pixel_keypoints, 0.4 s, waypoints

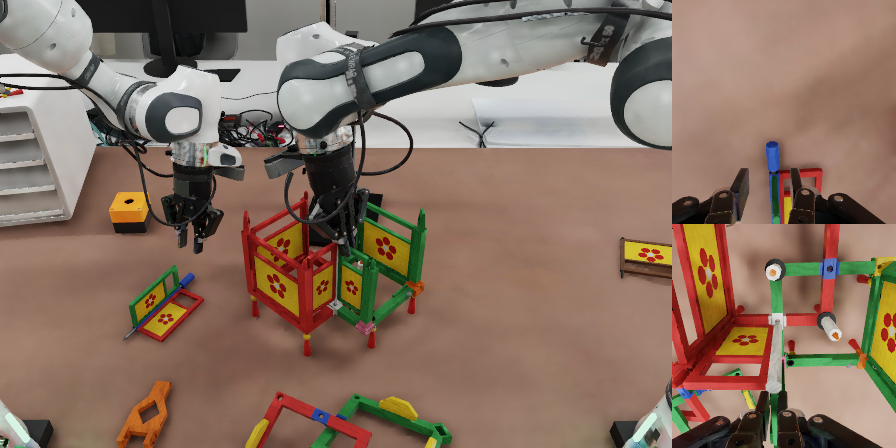R 20 37 963, 20 89 40, 69 -42 59, 7. L -296 42 1185, -12 92 38, 89 27 -36, 34. Camera 817, 1 -81 -59

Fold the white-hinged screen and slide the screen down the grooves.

R495446512505549514513540510 L357448500367536499344524501
